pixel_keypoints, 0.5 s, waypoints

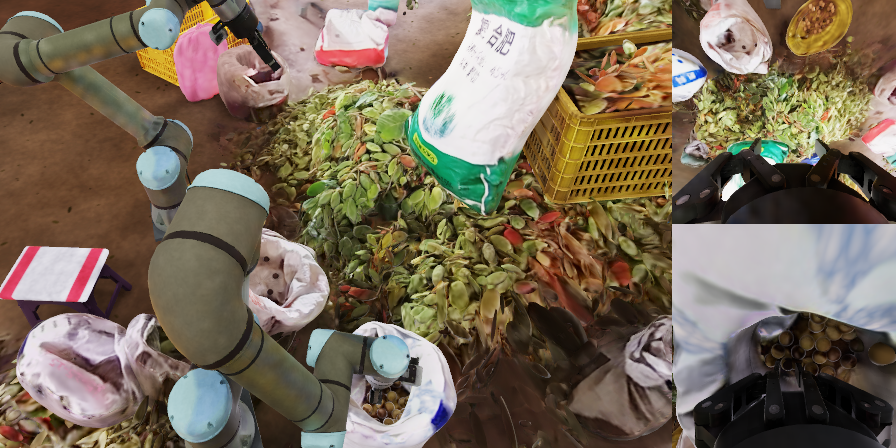R 102 390 1080, 1 47 88, -19 87 -46, 27. L -174 -451 1190, 45 42 79, -36 -72 60, 88. Camera 1368, 1 -65 -76

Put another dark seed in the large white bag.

R544706448542700457538740449
